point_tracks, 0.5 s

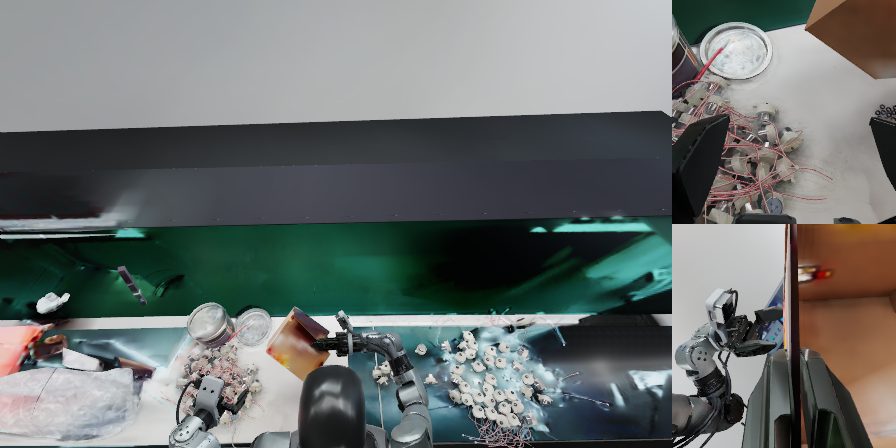R -62 342 840, -99 0 -10, -10 18 98, 4. L -276 431 792, 28 -19 94, 95 21 -24, 82. Camera 1072, -2 -66 -75
0: (356.1, 343.2, 0.852)
1: (314.3, 346.0, 0.828)
2: (314.1, 344.2, 0.851)
10: (200.5, 422.6, 0.679)
11: (249.2, 392.3, 0.779)
12: (216.1, 379.5, 0.804)

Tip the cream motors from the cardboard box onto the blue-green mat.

0: (336.2, 337.6, 0.826)
1: (300.4, 350.9, 0.860)
2: (301.7, 344.9, 0.876)
